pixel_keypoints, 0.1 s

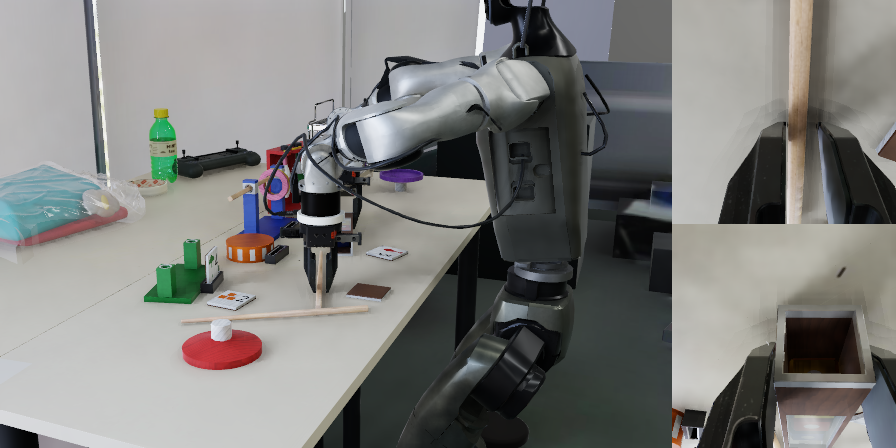R 13 -3 1402, -1 99 -16, 100 1 -2, 32. L -21 83 1115, 0 96 27, 100 0 0, 14. Camera 400, 0 -96 -27

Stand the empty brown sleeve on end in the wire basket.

R508398500496498500519498500 L484468483500589497469589497
